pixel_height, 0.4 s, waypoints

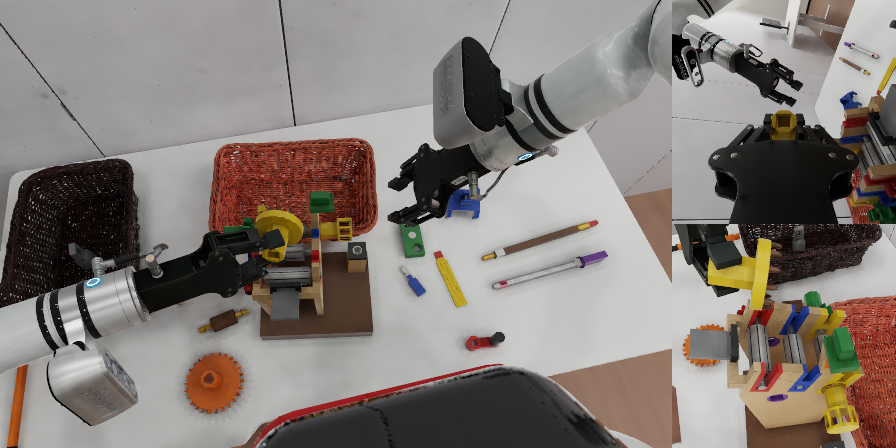R 81 495 284, -53 85 4, 6 -1 100, 41. L -71 457 199, 91 12 40, -3 98 -20, 24. Camera 792, 0 89 45, 100 0 0

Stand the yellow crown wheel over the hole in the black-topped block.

R402198297500500500499 L270258337531505489476
